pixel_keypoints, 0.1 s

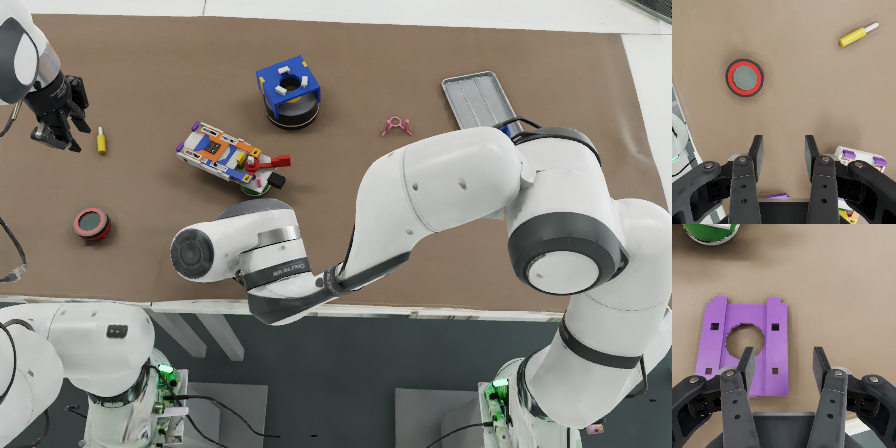R -145 46 1044, 14 2 99, 96 23 -14, 52. L -466 -157 944, -2 45 89, 21 -87 44, 39. Camera 1031, 2 -44 -90

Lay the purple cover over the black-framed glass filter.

R406541506406527505443540506 L213304502250353500238388503
